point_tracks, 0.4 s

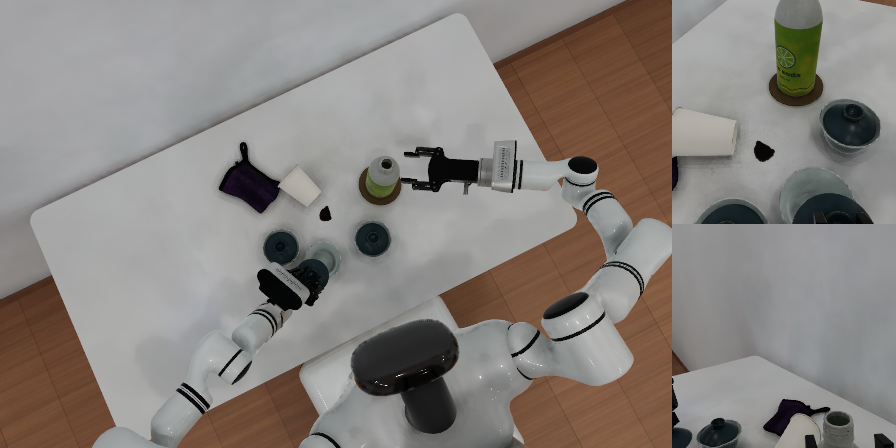R 151 -115 1224, -96 -8 25, 12 -98 14, 49. L -55 111 1272, 38 -35 85, 78 62 -9, 26. Camera 1402, 0 -14 -99
0: (470.0, 171.5, 1.194)
1: (408.3, 184.4, 1.220)
2: (411.8, 151.6, 1.229)
10: (284.5, 302.3, 1.170)
11: (318.6, 282.9, 1.270)
12: (302.0, 269.3, 1.275)

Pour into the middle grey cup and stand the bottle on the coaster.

0: (476.6, 172.0, 1.192)
1: (414.7, 184.9, 1.218)
2: (418.3, 151.7, 1.228)
10: (295.3, 287.0, 1.194)
11: (326.0, 267.6, 1.295)
12: (313.6, 257.5, 1.298)
